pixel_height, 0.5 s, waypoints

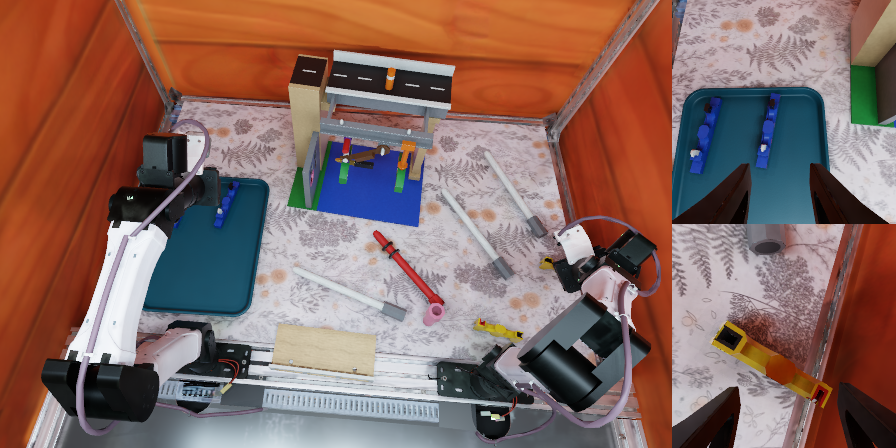R 558 861 356, 26 82 50, 87 -43 24, 54. L -250 687 465, 6 72 69, 100 0 -8, 34. Camera 940, 1 88 47, 100 -2 0

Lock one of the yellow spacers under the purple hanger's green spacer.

R570263069435445486499 L207179253500500500501
